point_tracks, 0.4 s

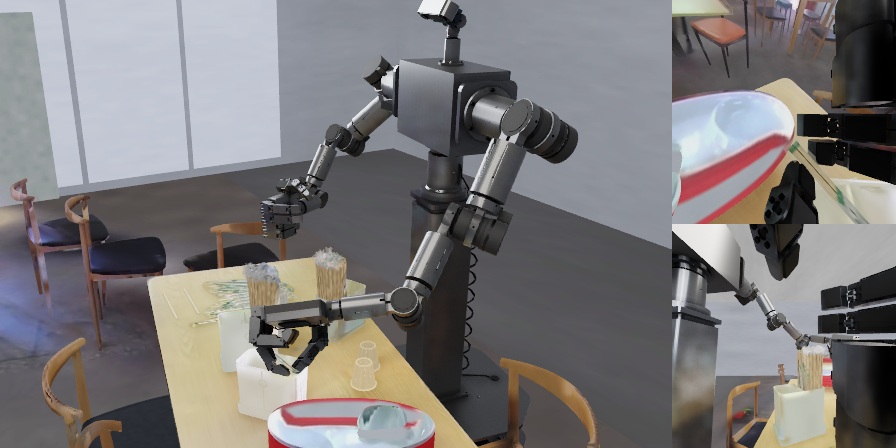R -99 -57 2050, 77 -2 -64, 33 -84 43, 50, tips -107 -44 148, -126 -95 148, -105 -116 150, -51 -80 42, -35 -101 41. L -102 315 1443, 3 99 -14, -87 -5 -49, 13, tips -109 66 133, -104 82 132, -75 92 132, -47 83 41, -29 104 39. Camera 945, 0 -94 -34
0: (275.1, 206.5, 2.127)
1: (299.2, 214.7, 2.035)
2: (307.4, 195.5, 2.065)
3: (-0.107, -0.044, 0.148)
4: (-0.126, -0.095, 0.148)
5: (-0.105, -0.116, 0.150)
6: (-0.051, -0.080, 0.042)
7: (-0.035, -0.101, 0.041)
10: (287.3, 315.3, 1.460)
11: (281.3, 372.5, 1.435)
12: (295.1, 371.7, 1.451)
13: (-0.109, 0.066, 0.133)
14: (-0.104, 0.082, 0.132)
15: (-0.075, 0.092, 0.132)
16: (-0.047, 0.083, 0.041)
17: (-0.029, 0.104, 0.039)

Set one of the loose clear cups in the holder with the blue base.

0: (275.2, 206.5, 2.127)
1: (299.4, 214.4, 2.036)
2: (307.4, 195.8, 2.065)
4: (-0.126, -0.096, 0.148)
7: (-0.035, -0.102, 0.040)
10: (287.5, 315.6, 1.459)
11: (275.9, 373.4, 1.428)
12: (300.8, 371.6, 1.457)
13: (-0.109, 0.057, 0.141)
14: (-0.117, 0.098, 0.143)
15: (-0.094, 0.116, 0.144)
16: (-0.047, 0.084, 0.040)
